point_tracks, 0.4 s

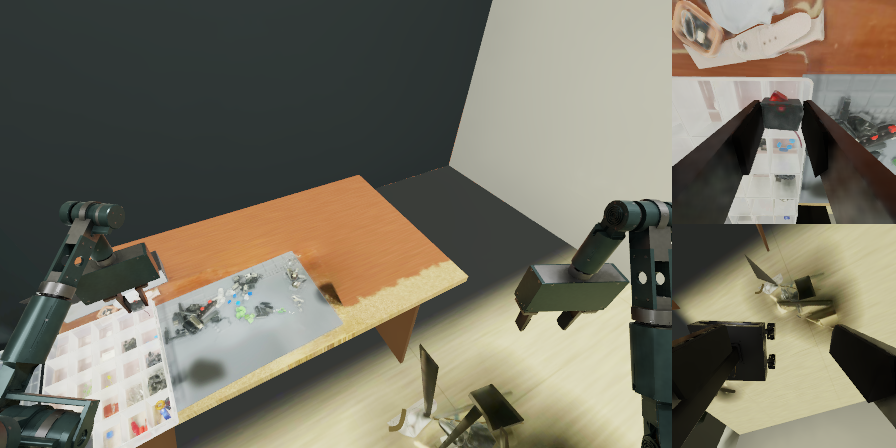R 424 202 658, 1 76 65, 100 -2 1, 80. L -488 193 782, 0 75 66, 86 -34 39, 30. Base. Camera 725, 0 -75 -66
0: (569.7, 285.4, 0.580)
1: (518.2, 323.0, 0.657)
2: (566.4, 321.7, 0.659)
10: (114.2, 271.0, 0.703)
11: (147.5, 298.9, 0.791)
12: (125.2, 307.6, 0.772)
base: (0.000, 0.000, 0.000)

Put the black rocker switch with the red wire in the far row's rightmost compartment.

0: (569.8, 285.4, 0.580)
1: (518.3, 323.0, 0.657)
2: (566.5, 321.7, 0.659)
10: (118.2, 274.1, 0.714)
11: (150.1, 301.3, 0.802)
12: (129.6, 309.5, 0.784)
